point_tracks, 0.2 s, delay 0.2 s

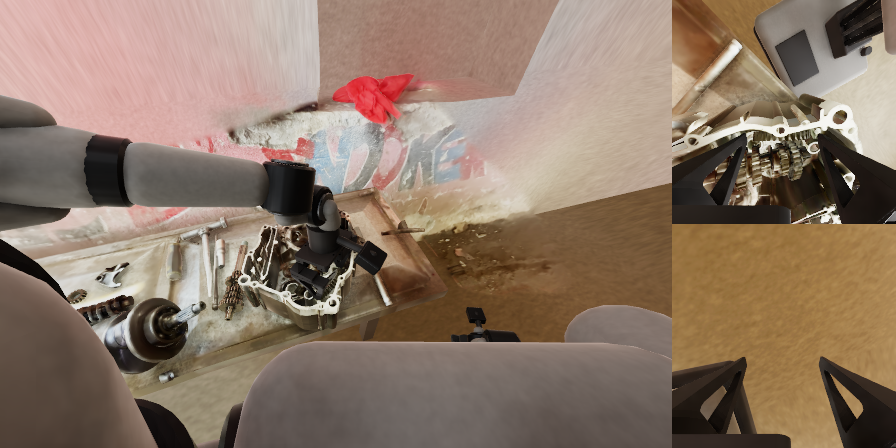R 416 386 720, 20 49 85, 98 -1 -22, 89. L -15 108 473, 5 82 57, -47 52 -71, 89. Base. Camera 516, 0 -69 -72
0: (485.6, 348.7, 0.618)
1: (452.7, 348.3, 0.732)
2: (492.0, 352.0, 0.709)
10: (323.8, 229.8, 0.405)
11: (314.0, 298.1, 0.435)
12: (340.9, 260.9, 0.512)
base: (0.000, 0.000, 0.000)

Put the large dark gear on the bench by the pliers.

10: (324.0, 230.9, 0.406)
11: (321.8, 288.4, 0.455)
12: (335.1, 270.0, 0.493)
